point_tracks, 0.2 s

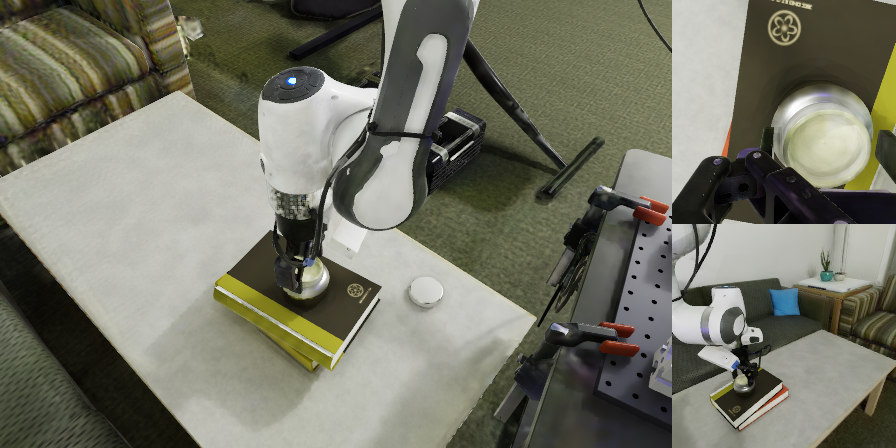R -47 76 775, 0 67 75, -38 69 -61, 75. Camera 771, 0 -67 -75
0: (302.5, 221.2, 0.686)
1: (318.6, 249.6, 0.805)
2: (293.8, 293.8, 0.746)

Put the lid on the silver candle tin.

0: (315.7, 204.8, 0.669)
1: (332.4, 233.9, 0.792)
2: (303.3, 284.0, 0.725)
